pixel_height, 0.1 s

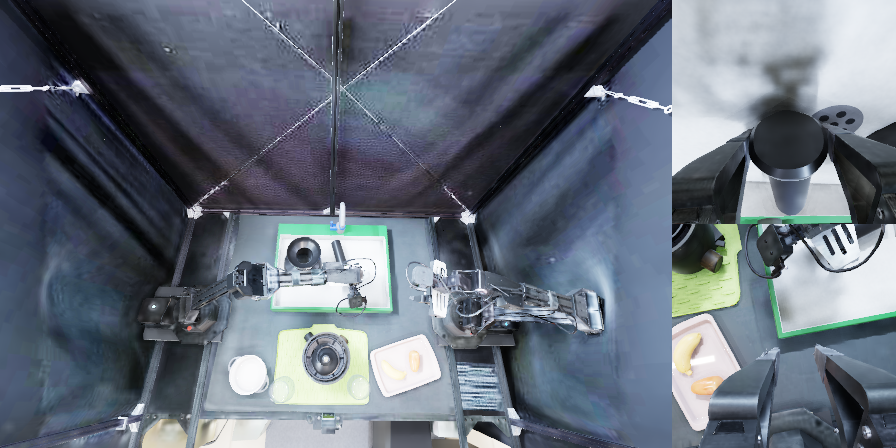R 251 876 205, -53 84 9, 18 1 98, 26. L 61 1110 332, -8 95 29, -97 0 -26, 50. Camera 1141, 2 90 44, 100 -3 0

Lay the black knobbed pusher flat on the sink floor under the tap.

R413292265500500500501 L344274027500500500458
